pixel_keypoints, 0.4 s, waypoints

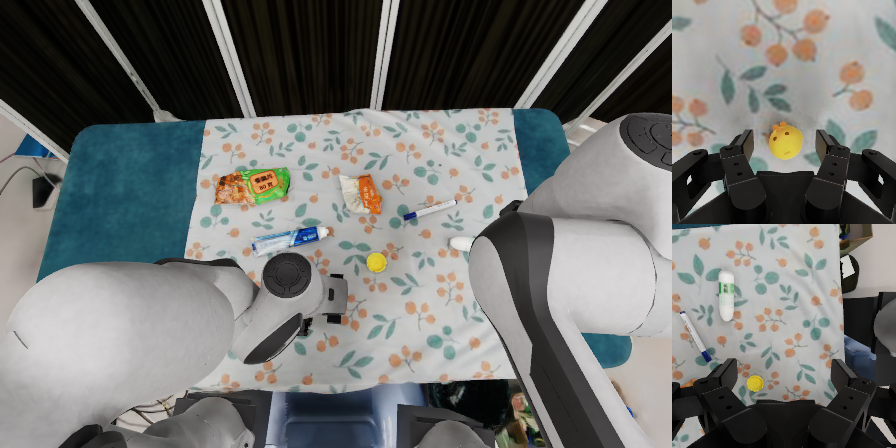R 263 66 575, 3 39 92, -9 92 -39, 85. L -63 189 820, 2 36 93, -7 93 -36, 58. Camera 870, -1 -37 -93

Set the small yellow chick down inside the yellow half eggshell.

L468611500472632512473618488
